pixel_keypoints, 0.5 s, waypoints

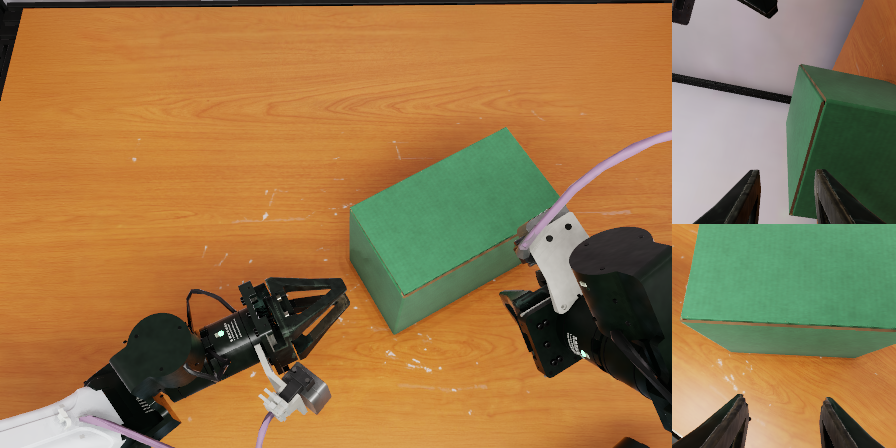R 188 66 642, -29 -20 94, 87 -47 17, 39. L 0 76 685, 90 -40 15, 11 55 83, 29. Camera 850, -2 -40 -92

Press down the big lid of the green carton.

R778655474662598470717552473 L396680497503621500497586494
